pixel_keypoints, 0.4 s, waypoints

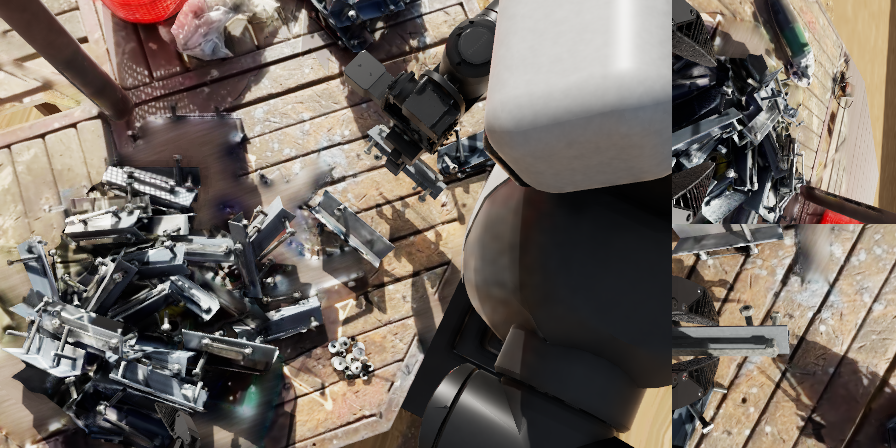R 119 -113 1106, 1 15 99, 68 -72 10, 30. L -292 284 922, -56 -49 67, 73 -68 11, 92. Camera 1165, 0 -17 -99

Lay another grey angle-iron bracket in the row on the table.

R572379514561412514568400511
